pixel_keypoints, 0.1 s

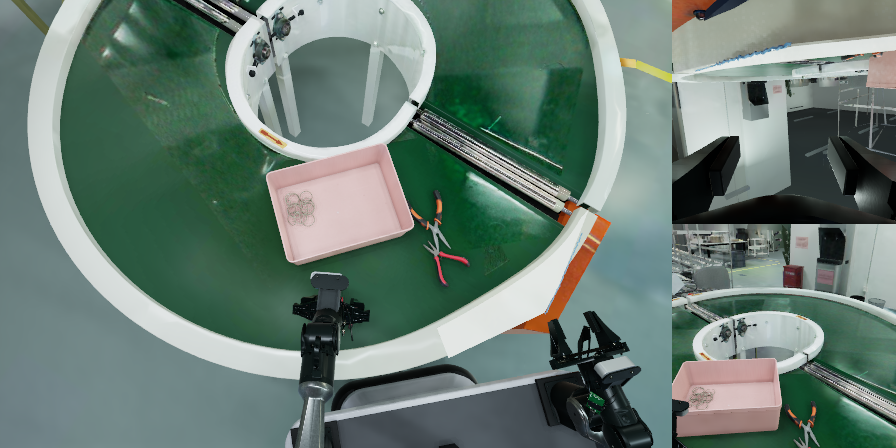R 505 201 855, -22 -88 42, -98 19 -11, 71. L -1 179 928, 11 -10 99, -99 -8 10, 71. Camera 996, 0 -27 -96

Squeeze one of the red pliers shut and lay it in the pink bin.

L496637529481613525520618527
